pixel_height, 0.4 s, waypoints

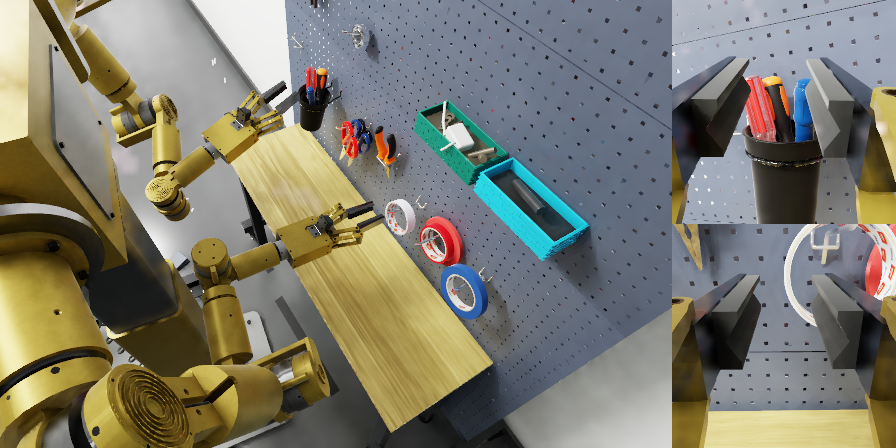R 82 782 582, 86 11 50, 50 0 -87, 30. L -119 653 850, 71 -16 69, 71 17 -69, 33. Camera 984, 0 82 58, 100 0 0

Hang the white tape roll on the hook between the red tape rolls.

R368216203500499499501 L288093332500500500501
